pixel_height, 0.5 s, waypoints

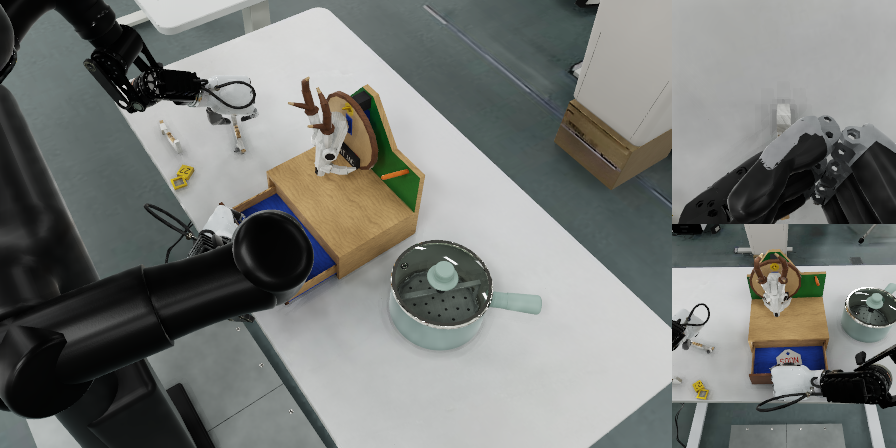R -180 950 623, 1 100 1, -58 0 81, 17, tips -66 136 178, -68 170 195, -65 125 143, -84 131 130, -103 137 119. L -217 957 975, -4 98 17, 95 -1 30, 22, tips 38 115 194, 42 171 209, 45 124 154, 66 127 145, 87 134 139. Camera 998, 0 81 59, 100 0 0

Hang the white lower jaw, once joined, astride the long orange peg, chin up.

R265242046500500500483t500500500i500500500 L236131009499499501503t500500500i500500500
